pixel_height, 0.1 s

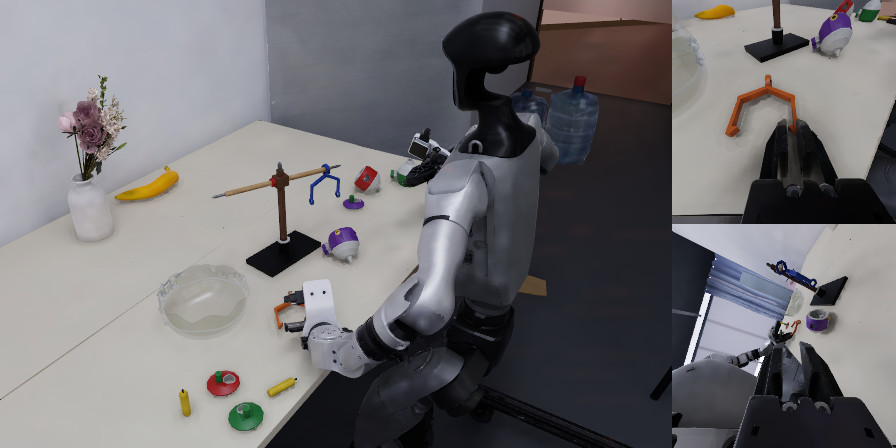R 159 583 1131, -82 8 -57, -18 91 38, 17. L -40 699 813, -19 42 89, 98 1 21, 8. Camera 718, 0 52 85, 100 0 0

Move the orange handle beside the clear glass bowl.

R409179136500500500499 L313318018500500501492
